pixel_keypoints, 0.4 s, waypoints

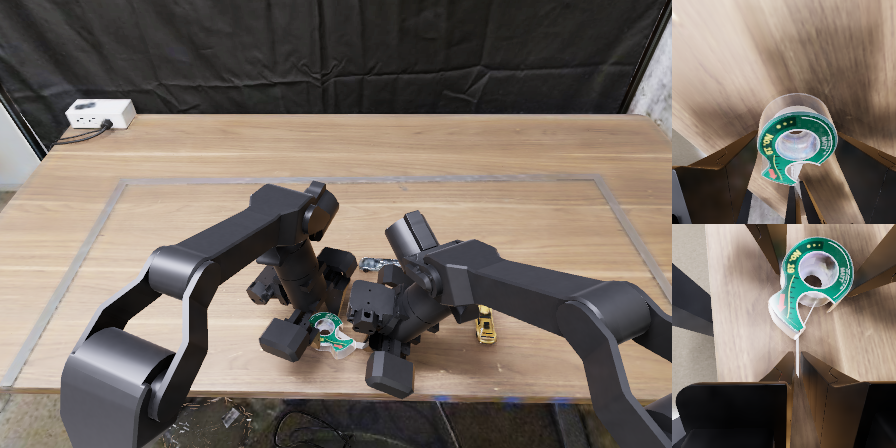R 51 182 660, -45 56 70, 17 -72 68, 6. L -18 162 677, 24 74 63, 47 -65 60, 52. Camera 621, -1 -70 -72

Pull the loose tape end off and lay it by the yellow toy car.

R580630500535688503535670497 L466579501497632496478679506
